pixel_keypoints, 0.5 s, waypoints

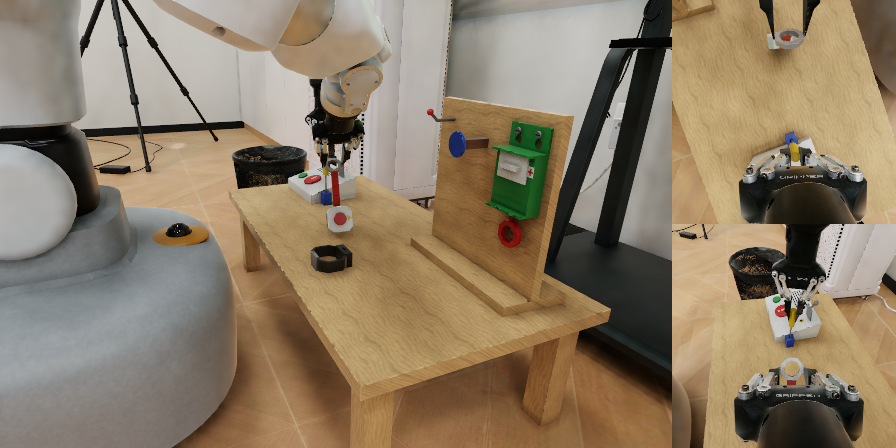R -5 -124 868, -9 40 91, 98 -12 15, 32. L -24 -139 1019, 0 95 32, -100 3 -9, 13. Camera 559, 0 -93 -36

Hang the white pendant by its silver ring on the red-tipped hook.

R488343449501382470520383444 L490333500486412501494412500
